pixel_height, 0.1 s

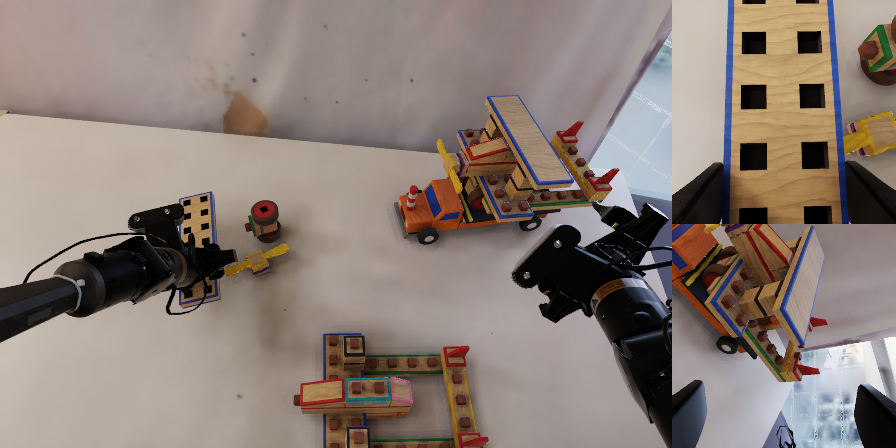R 301 454 330, 15 42 90, 47 -83 31, 78. L -233 637 400, 1 84 54, 98 -12 18, 63. Camera 733, 0 79 61, 100 0 0

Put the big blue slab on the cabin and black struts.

R561228281509487499501 L205255137504495484459
